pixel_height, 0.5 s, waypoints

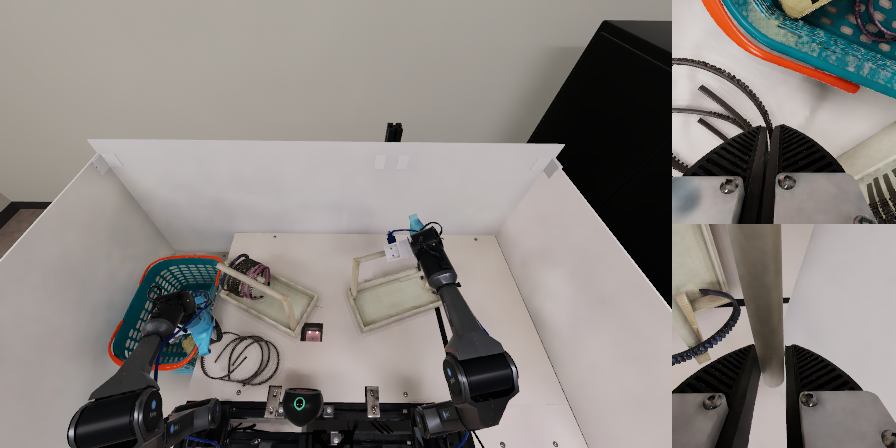R 260 682 488, 25 78 57, -28 -50 82, 17. L -351 854 272, 7 100 6, -34 -3 94, 2. Camera 923, 1 77 64, 100 -1 0

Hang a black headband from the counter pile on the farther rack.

R420243241500500500483 L238324160537549499498
